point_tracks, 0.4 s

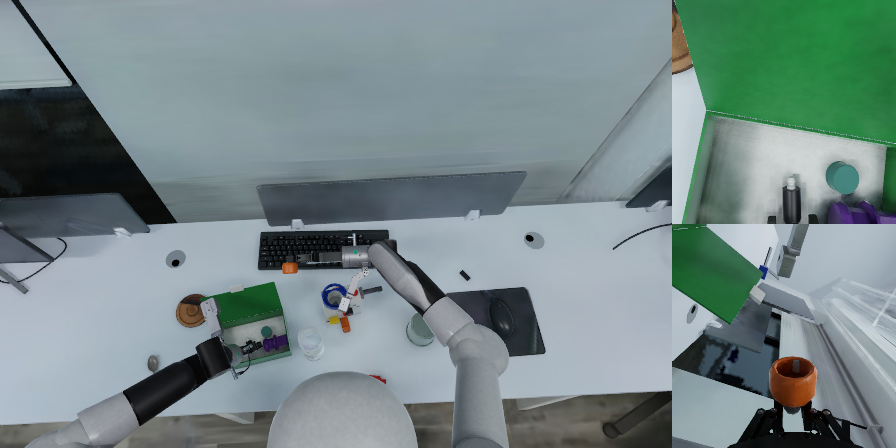R -118 95 1092, -100 5 0, 0 -14 -99, 16. L -255 372 1197, 12 22 97, 88 -47 0, 31. Camera 1252, -2 -50 -87
0: (336.8, 257.2, 1.093)
1: (292.7, 259.7, 1.110)
2: (291.3, 259.0, 1.074)
10: (234.4, 354.5, 1.081)
11: (256.7, 346.9, 1.197)
12: (241.4, 355.1, 1.197)

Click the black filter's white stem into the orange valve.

0: (336.8, 257.2, 1.093)
1: (292.4, 259.6, 1.102)
2: (291.6, 259.2, 1.082)
10: (236.3, 354.0, 1.094)
11: (258.0, 346.7, 1.210)
12: (243.1, 354.7, 1.210)
